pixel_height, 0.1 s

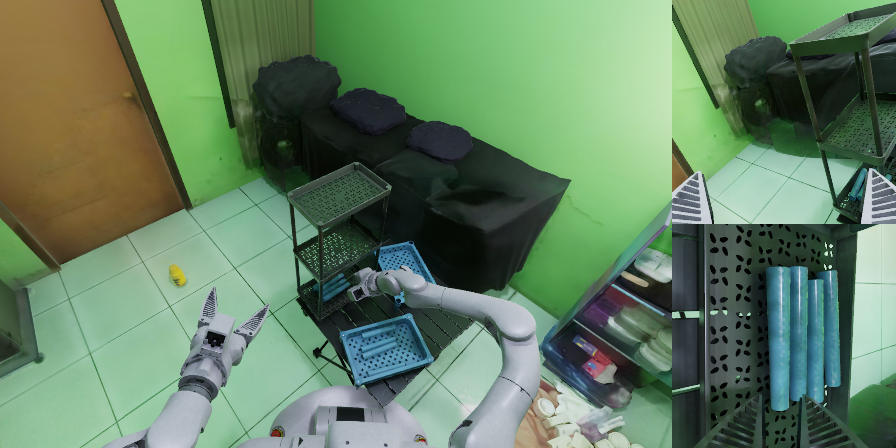R 85 1127 764, -37 79 49, -47 -62 63, 26. L -208 701 428, 6 34 94, 95 27 -16, 119. Camera 1187, 2 72 70, 100 -2 0

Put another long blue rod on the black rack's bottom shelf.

R354285068500500499502
